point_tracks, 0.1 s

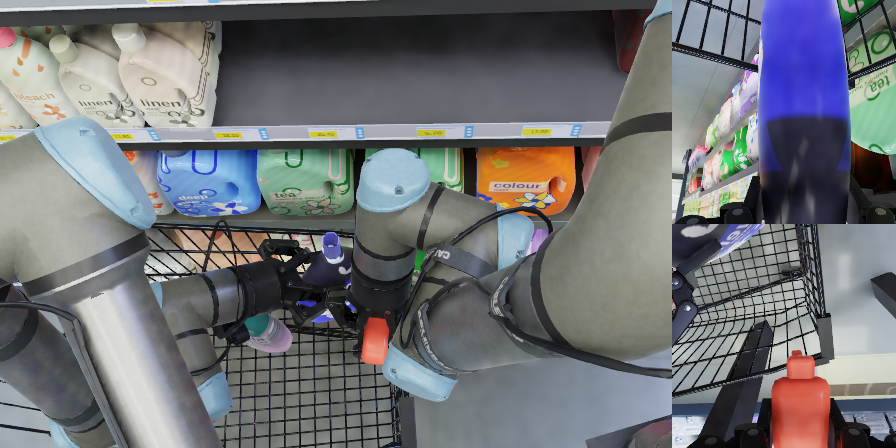R 54 155 1088, -1 65 76, 99 11 -8, 35. L -9 72 1216, 78 -15 61, -46 -80 39, 53. Camera 860, -10 -39 -92
0: (380.8, 285.3, 0.997)
1: (355.8, 335.4, 1.091)
2: (396.4, 340.6, 1.086)
10: (264.1, 286.7, 1.143)
11: (318.9, 251.7, 1.231)
12: (340.8, 291.3, 1.202)

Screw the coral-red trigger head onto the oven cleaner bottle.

0: (348.0, 299.3, 0.983)
1: (345.6, 345.1, 1.080)
2: (360.4, 345.2, 1.078)
10: (258.9, 315.3, 1.187)
11: (325.3, 300.0, 1.258)
12: (330.8, 319.8, 1.244)
